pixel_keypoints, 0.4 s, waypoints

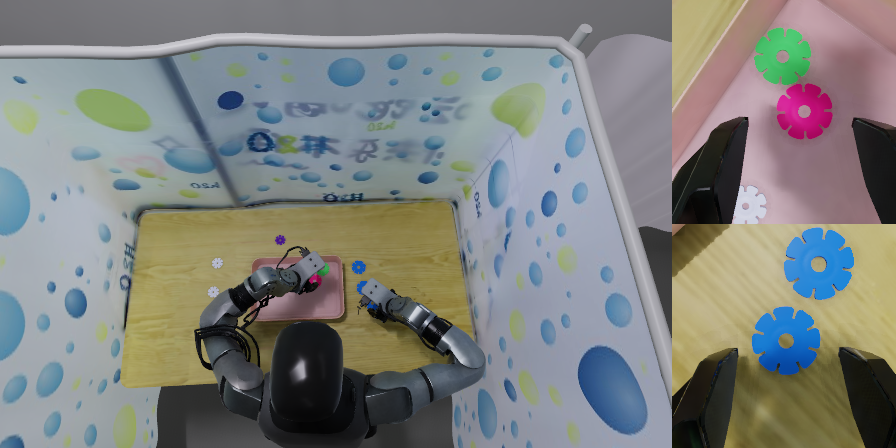R 113 221 1095, -34 8 94, 64 -71 29, 50. L -72 147 1087, 37 4 93, 59 76 -27, 51. Camera 1134, 2 -36 -93

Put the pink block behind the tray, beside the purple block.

R560625500532632500547603500 L458584498486596496470561499
